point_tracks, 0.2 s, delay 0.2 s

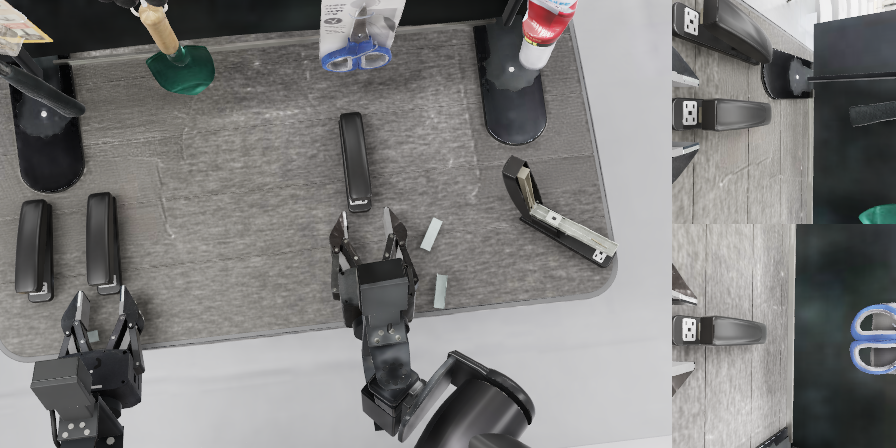R 34 1 915, -10 -81 58, 99 -11 3, 45. L -268 92 909, -11 -81 58, 99 -12 2, 43. Camera 942, 0 -19 -98
0: (379.3, 314.6, 0.846)
1: (337.6, 227.5, 0.915)
2: (393.1, 221.5, 0.916)
10: (97.5, 400.8, 0.839)
11: (131.8, 300.3, 0.909)
12: (77.5, 306.8, 0.908)

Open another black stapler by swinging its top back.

0: (381.6, 328.9, 0.825)
1: (337.8, 239.0, 0.894)
2: (395.5, 232.4, 0.895)
10: (98.0, 387.9, 0.848)
11: (131.8, 289.4, 0.918)
12: (78.7, 295.5, 0.917)
